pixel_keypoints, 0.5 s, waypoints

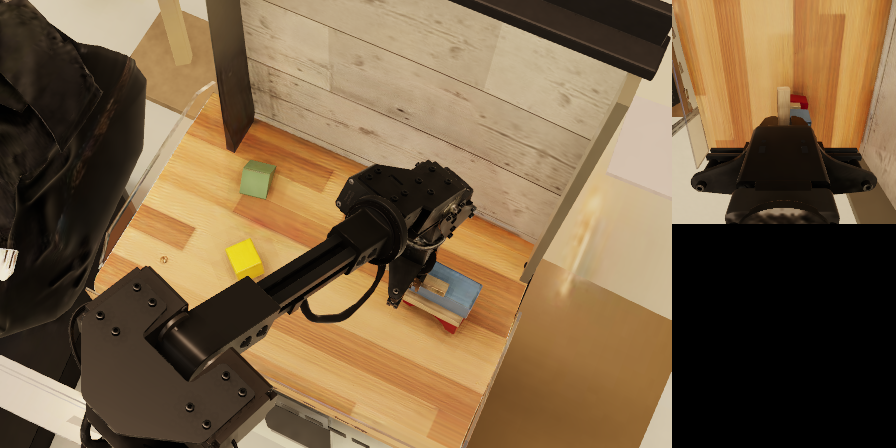R 69 40 833, -1 40 92, 45 -82 36, 9. Camera 886, 0 -38 -92

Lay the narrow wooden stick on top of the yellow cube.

R441444531444540530452512525
